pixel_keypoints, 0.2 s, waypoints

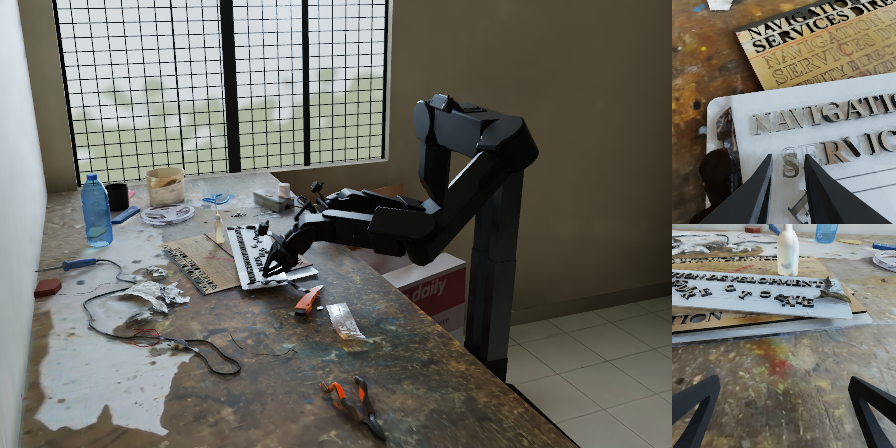R -106 -1 2143, -87 46 -17, -34 -33 88, 99. L -187 129 1821, -68 69 22, -7 -37 93, 24. Camera 777, 0 -94 -34

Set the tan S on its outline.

L461525501432567499431575503
